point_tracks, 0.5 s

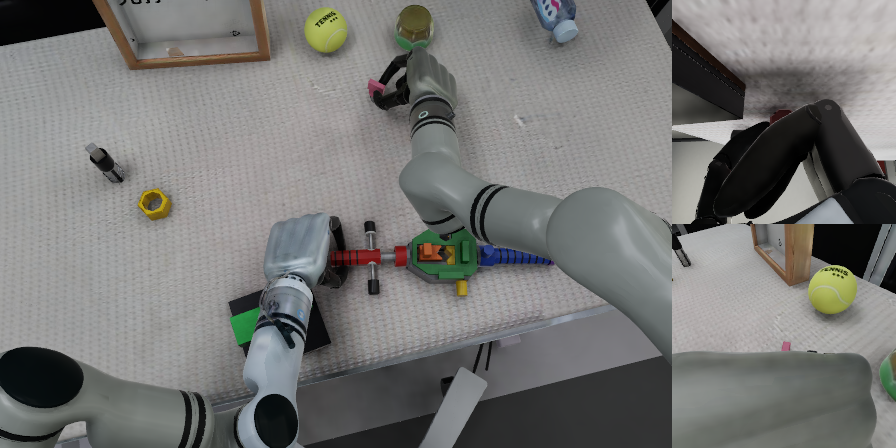R 63 -202 853, -82 -9 57, 35 -86 37, 7, tips -14 100 102, -31 110 130, -29 87 77, -41 86 60, -60 81 54. L 10 49 785, 74 19 65, -5 -94 33, 20, tips 16 96 109, 41 113 136, 36 84 80, 49 85 63, 64 81 53. Camera 770, 0 -32 -95
0: (451.3, 86.5, 0.785)
1: (374.6, 97.7, 0.848)
2: (380.3, 84.0, 0.858)
3: (-0.014, 0.100, 0.102)
4: (-0.031, 0.110, 0.130)
5: (-0.029, 0.087, 0.077)
6: (-0.041, 0.086, 0.060)
7: (-0.060, 0.081, 0.054)
10: (273.9, 244.6, 0.707)
11: (342.5, 245.3, 0.791)
12: (344.0, 272.7, 0.778)
13: (0.016, 0.096, 0.109)
14: (0.041, 0.113, 0.136)
15: (0.036, 0.084, 0.080)
16: (0.049, 0.085, 0.063)
17: (0.064, 0.081, 0.053)

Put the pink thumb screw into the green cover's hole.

0: (455.7, 74.1, 0.756)
1: (376.6, 85.1, 0.821)
2: (381.0, 74.7, 0.828)
10: (273.9, 244.7, 0.707)
11: (342.9, 252.0, 0.788)
12: (343.7, 265.8, 0.782)
13: (0.016, 0.095, 0.109)
